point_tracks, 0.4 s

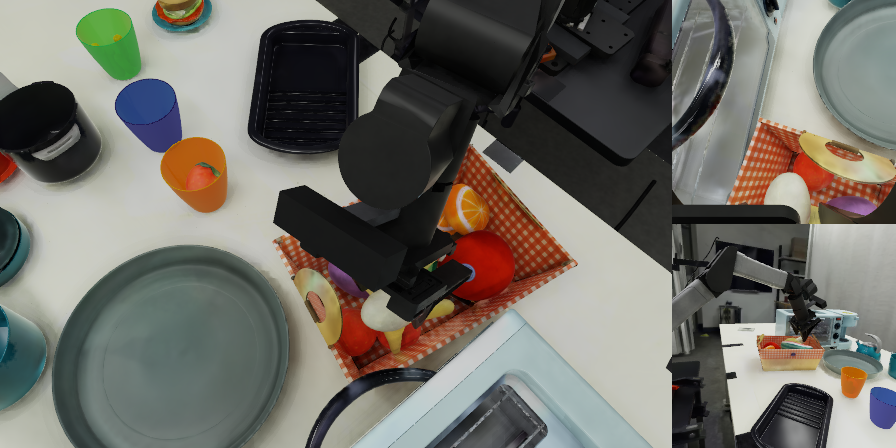R 55 71 457, -24 86 46, -74 -47 48, 62. Camera 556, 1 -46 -89
0: (435.7, 186.7, 0.402)
1: (429.0, 322.1, 0.437)
2: (361.0, 275.7, 0.477)

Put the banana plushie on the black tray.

0: (428.8, 206.5, 0.416)
1: (421.2, 336.8, 0.450)
2: (354.2, 290.2, 0.488)
